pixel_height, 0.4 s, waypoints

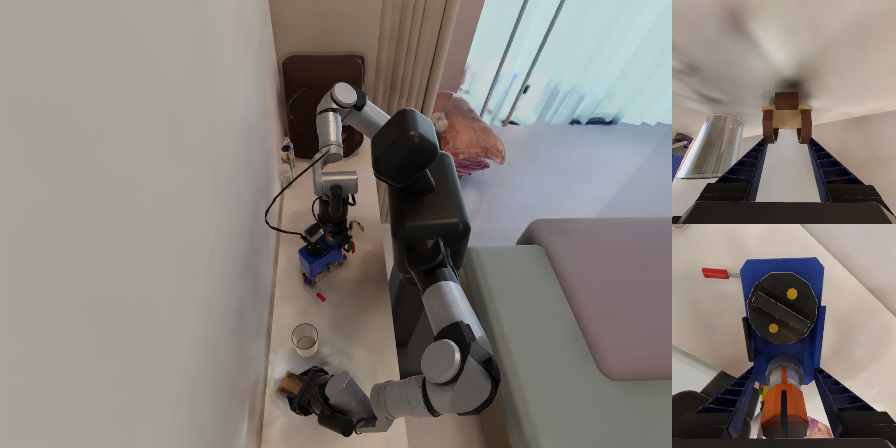R -12 990 682, -7 100 -5, -62 0 79, 76. L -115 1070 239, -52 81 27, -47 0 -88, 58. Camera 1118, 0 79 61, 100 0 0

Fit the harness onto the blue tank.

R333241130500510500458 L299376111478536503459
